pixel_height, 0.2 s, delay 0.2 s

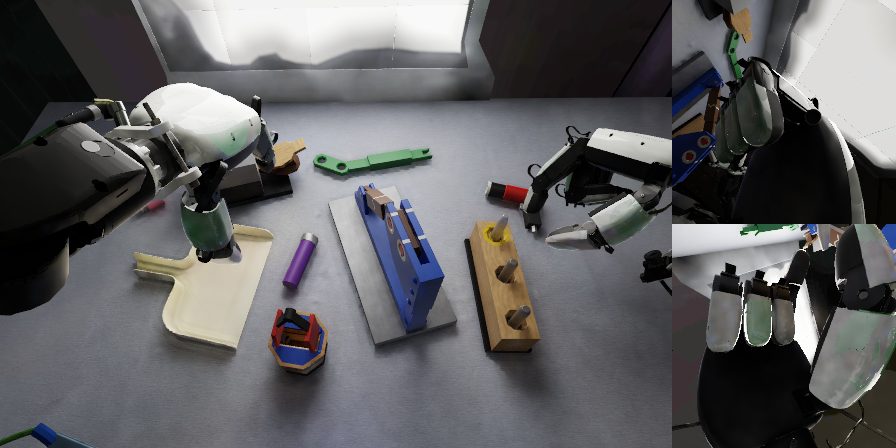R 233 402 275, -95 19 -24, 23 -5 -97, 32, tips 48 99 69, 48 43 73, 23 73 8, 36 71 -7, 49 71 -22. L -117 351 272, 43 90 3, 26 -15 95, 95, tips 20 -133 77, 22 -11 83, 18 -73 13, 35 -70 1, 50 -70 -13. Camera 500, -3 82 57, 100 4 0

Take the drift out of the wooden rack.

R537218093501502506498t500500500i500500500
